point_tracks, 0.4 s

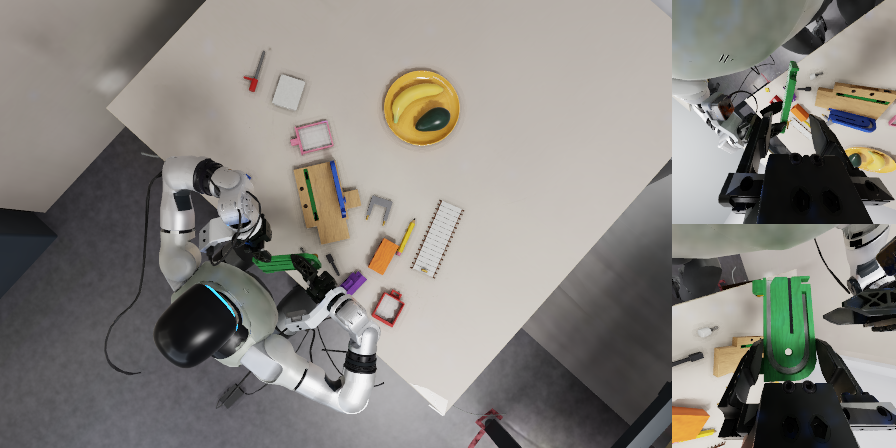R -81 88 1096, -66 -59 46, -21 -45 -87, 65. L -141 52 1049, 25 46 85, -5 -87 49, 46. Camera 1327, 0 -4 -100
0: (335.4, 300.4, 1.040)
1: (304.2, 271.4, 1.133)
2: (293.3, 256.5, 1.059)
10: (244.7, 222.4, 0.947)
11: (268.4, 234.9, 1.065)
12: (268.0, 263.3, 1.033)

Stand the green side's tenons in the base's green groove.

0: (336.1, 299.2, 1.040)
1: (301.6, 267.4, 1.114)
2: (296.0, 259.8, 1.076)
10: (254.7, 229.2, 0.957)
11: (277.0, 238.9, 1.076)
12: (275.3, 267.3, 1.047)
